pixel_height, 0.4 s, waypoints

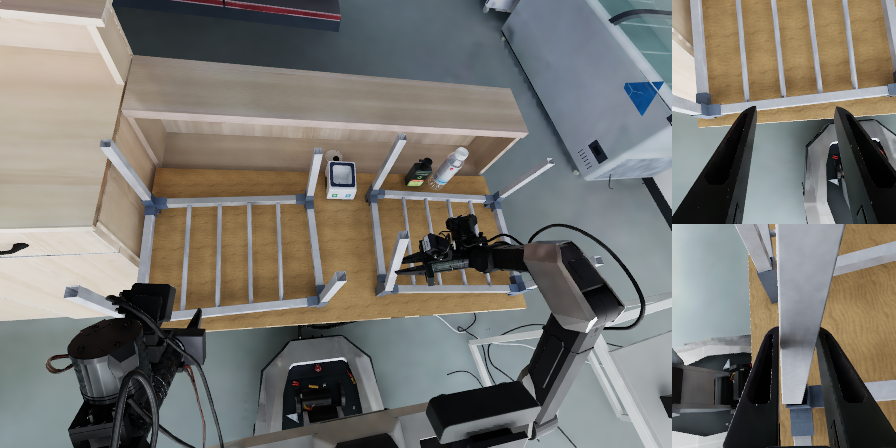R 293 723 234, -90 43 -9, 0 19 98, 20. L -144 528 77, 0 71 71, 100 -1 0, 44. Camera 947, 16 89 42, 98 -18 0

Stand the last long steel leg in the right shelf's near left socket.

R395265220502500501480 L181314419500500500499
